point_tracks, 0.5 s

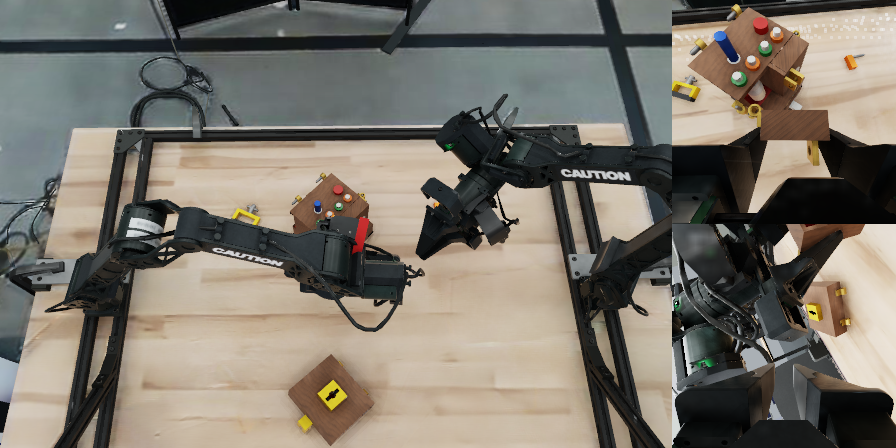R 141 43 888, -65 76 -2, 42 38 82, 14. L 19 64 982, 13 -10 99, 99 12 -12, 52. Camera 1022, -1 -42 -91
0: (471.7, 194.0, 0.891)
1: (420.5, 246.9, 0.874)
2: (426.7, 254.2, 0.902)
10: (338.1, 272.8, 0.864)
11: (366.9, 262.6, 0.978)
12: (326.7, 257.3, 0.987)

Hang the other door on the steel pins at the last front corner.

0: (471.7, 194.0, 0.890)
1: (420.4, 246.9, 0.874)
2: (426.6, 254.2, 0.903)
10: (335.7, 269.8, 0.870)
11: (349.8, 258.8, 0.988)
12: (332.1, 257.3, 0.991)
